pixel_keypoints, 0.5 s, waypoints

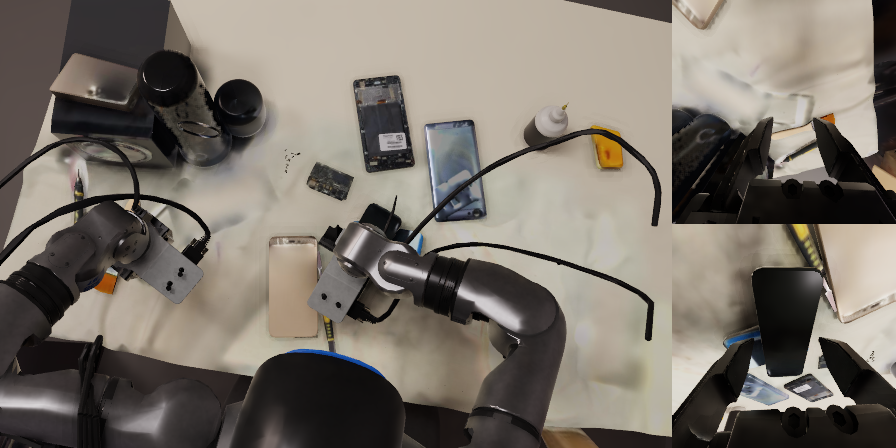R 34 40 937, 3 9 100, -86 -50 7, 69. L -235 40 891, 1 20 98, -62 77 -15, 44. Camera 965, 0 -19 -98

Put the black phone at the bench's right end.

R527538512542553513512528509 L290521500301578499336515500
